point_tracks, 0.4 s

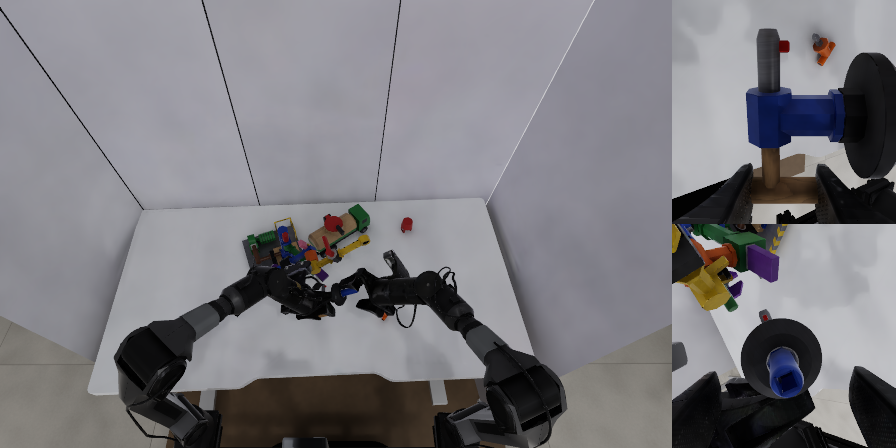R 42 167 920, -72 16 67, 55 72 42, 71. L -28 217 940, 53 48 70, 85 -30 -44, 34. Camera 1071, -1 -56 -83
0: (394.6, 291.4, 0.840)
1: (343.1, 280.9, 0.901)
2: (363.2, 305.3, 0.939)
10: (294.6, 295.6, 0.856)
11: (333.6, 310.3, 0.928)
12: (315.4, 314.7, 0.952)

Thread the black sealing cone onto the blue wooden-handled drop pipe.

0: (397.9, 296.3, 0.812)
1: (348.6, 283.4, 0.886)
2: (372.3, 297.3, 0.929)
10: (294.6, 295.6, 0.856)
11: (327.8, 311.7, 0.936)
12: (321.0, 313.3, 0.944)
